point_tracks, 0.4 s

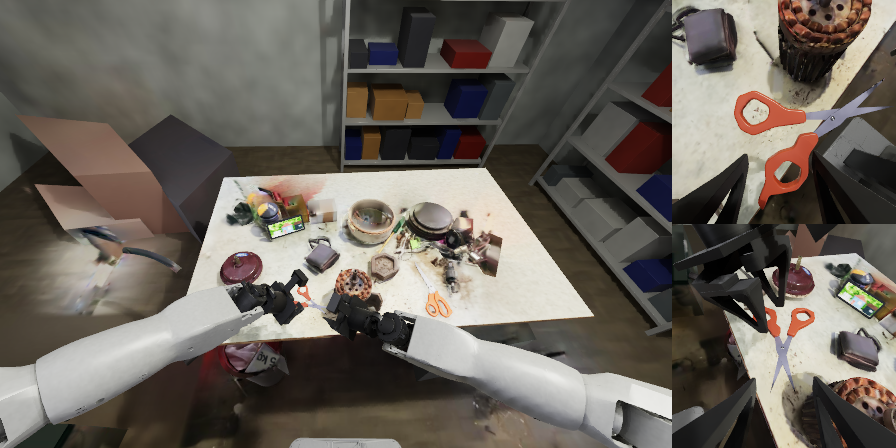R -16 246 739, -72 0 69, 42 -80 43, 50. L -123 239 779, 38 30 88, 66 58 -48, 55. Base. Camera 925, 1 -65 -76
0: (363.8, 321.1, 0.656)
1: (325.0, 321.9, 0.724)
2: (335.6, 298.7, 0.755)
10: (271.1, 302.1, 0.674)
11: (302.5, 312.7, 0.761)
12: (287.8, 294.5, 0.797)
base: (0.000, 0.000, 0.000)

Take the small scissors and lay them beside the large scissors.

0: (353.7, 320.0, 0.672)
1: (316.6, 321.1, 0.740)
2: (327.4, 298.2, 0.771)
10: (271.1, 302.0, 0.674)
11: (298.4, 307.6, 0.771)
12: (291.6, 299.1, 0.788)
